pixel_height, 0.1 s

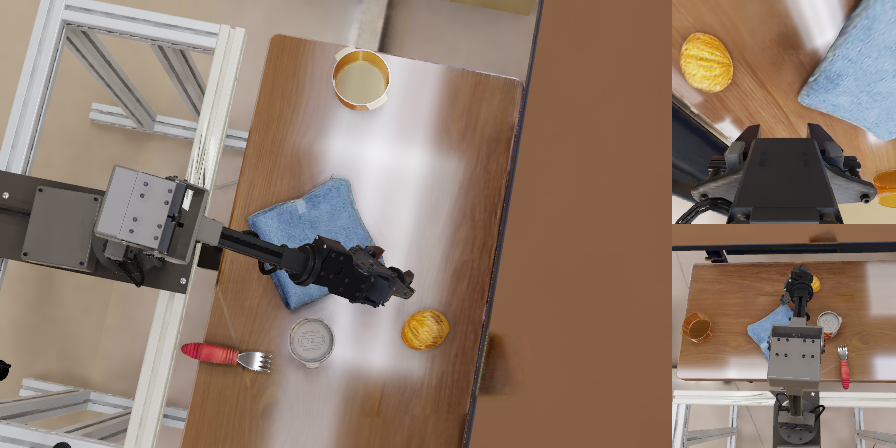R 76 1099 109, 31 93 20, -76 12 64, 42. Camera 1170, 0 99 15, 100 0 0

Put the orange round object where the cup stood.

R392286065507511501507
